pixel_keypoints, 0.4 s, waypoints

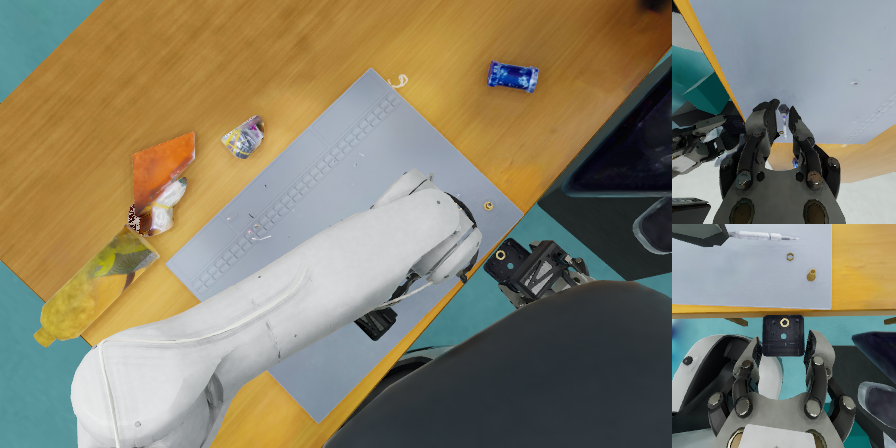R 249 63 1048, -56 -40 72, 66 -74 11, 62. L 97 33 1016, 4 13 99, -73 -68 12, 12. Camera 1044, 0 -16 -99

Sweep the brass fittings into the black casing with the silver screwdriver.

R752629501673582503692548498 L570507503560515502570531503
